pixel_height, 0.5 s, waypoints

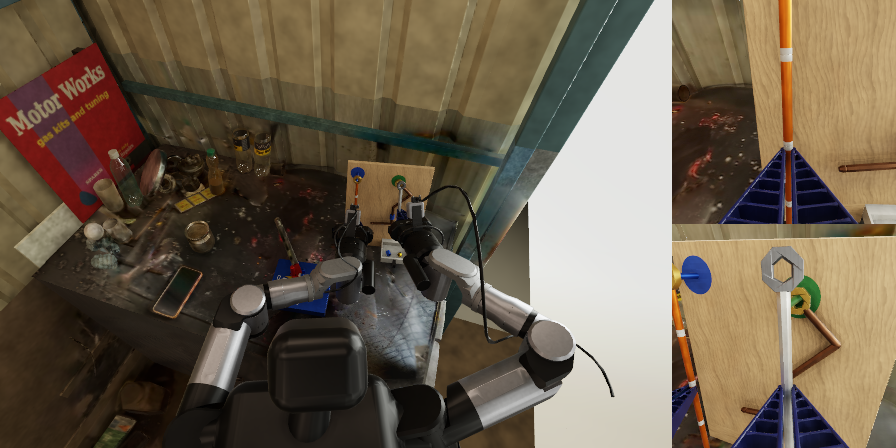R 197 813 710, -20 21 96, 98 0 20, 9. L 62 874 738, 10 20 98, 99 1 -11, 7. Camera 1040, 0 78 63, 100 0 0

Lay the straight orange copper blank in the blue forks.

R400211227500501500491 L344222185487495497493
